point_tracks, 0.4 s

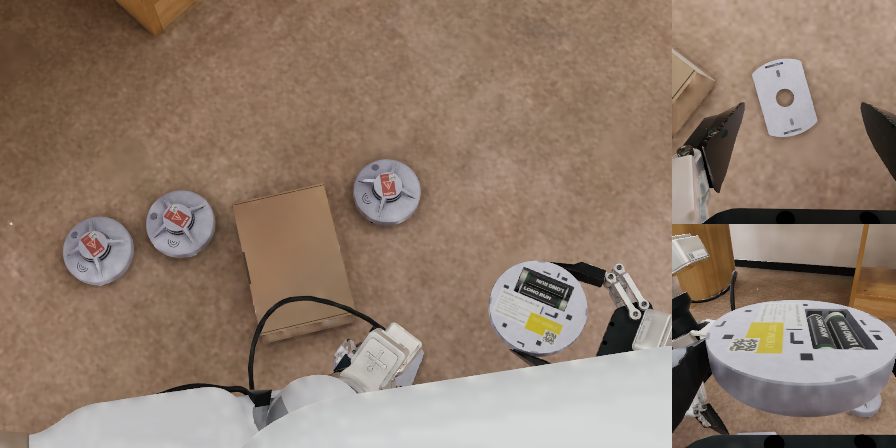R 196 83 882, -89 -36 29, 44 -86 27, 97. L 73 180 1065, 30 1 95, 76 60 -24, 78. Camera 1192, 0 -30 -95
0: (645.3, 353.8, 0.847)
1: (506.4, 357.5, 0.866)
2: (549.9, 256.2, 0.897)
10: (369.7, 387.1, 0.951)
11: (426.7, 396.0, 1.053)
12: (364.8, 345.1, 1.077)

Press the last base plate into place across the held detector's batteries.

0: (645.6, 354.7, 0.848)
1: (514.6, 340.6, 0.872)
2: (542.9, 274.4, 0.893)
10: (382.0, 384.8, 0.992)
11: (427.0, 390.2, 1.102)
12: (359.1, 352.8, 1.119)
